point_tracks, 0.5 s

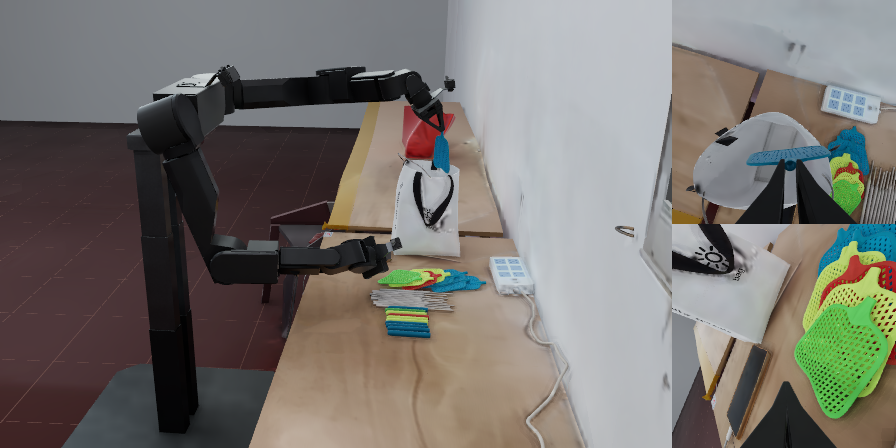R 134 97 1907, 54 10 83, 30 91 -30, 0. L 304 -281 2014, 57 73 37, 17 33 -93, 9. Camera 821, 0 -94 -34
0: (362.1, 256.6, 1.807)
1: (383.3, 255.8, 1.910)
2: (385.6, 262.5, 1.904)
10: (418.5, 94.5, 1.969)
11: (441.8, 128.5, 2.000)
12: (438.8, 126.5, 2.027)

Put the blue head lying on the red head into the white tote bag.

10: (421.7, 93.0, 1.989)
11: (444.2, 126.5, 2.024)
12: (441.3, 124.8, 2.047)
